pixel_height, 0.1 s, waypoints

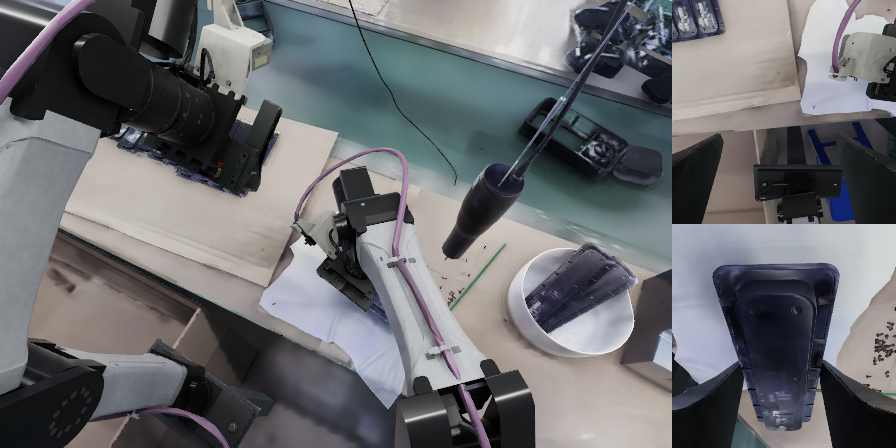R 63 643 187, -5 100 3, 62 0 78, 56. L -138 394 276, 25 87 42, 86 -1 -51, 87. Camera 703, 0 90 44, 100 0 0

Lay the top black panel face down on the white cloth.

R370291042500500501459 L226165309
